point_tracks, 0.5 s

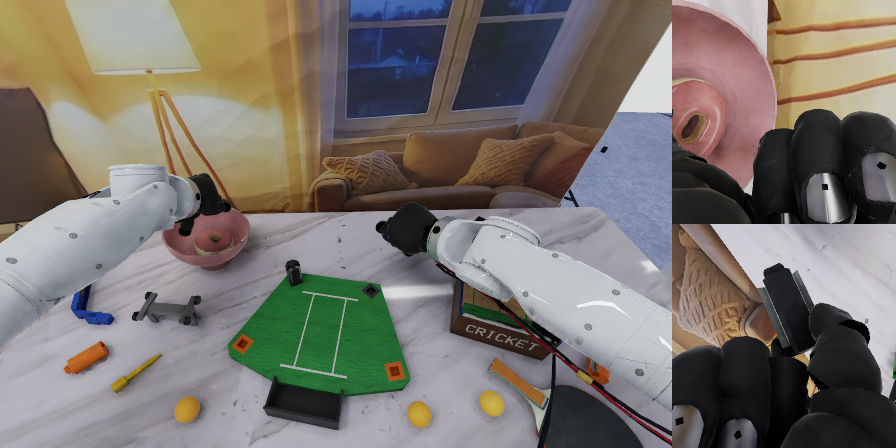R 139 29 658, 6 38 92, 39 84 -38, 29, tips -57 -110 191, -45 -149 201, -50 -116 104, -25 -109 113, -14 -106 107. L -327 -38 708, -55 33 77, 49 -61 62, 85, tips -54 87 212, -40 192 217, -23 116 122, -2 110 119, 11 106 111. Camera 619, -2 -72 -69
0: (409.4, 214.6, 0.548)
1: (395.4, 228.0, 0.668)
2: (406.1, 247.4, 0.649)
3: (-0.057, -0.110, 0.191)
4: (-0.045, -0.149, 0.201)
5: (-0.050, -0.116, 0.104)
6: (-0.025, -0.109, 0.113)
7: (-0.014, -0.106, 0.107)
10: (206.1, 185.2, 0.616)
11: (211.5, 195.0, 0.740)
12: (175.8, 221.4, 0.675)
13: (-0.054, 0.087, 0.212)
14: (-0.040, 0.192, 0.217)
15: (-0.023, 0.116, 0.122)
16: (-0.002, 0.110, 0.119)
17: (0.011, 0.106, 0.111)

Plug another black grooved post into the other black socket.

0: (428.7, 218.6, 0.536)
1: (398.4, 233.0, 0.649)
2: (400.5, 242.1, 0.644)
10: (206.1, 185.2, 0.615)
11: (211.8, 194.7, 0.741)
12: (175.6, 221.7, 0.674)
13: (-0.053, 0.087, 0.212)
14: (-0.040, 0.192, 0.218)
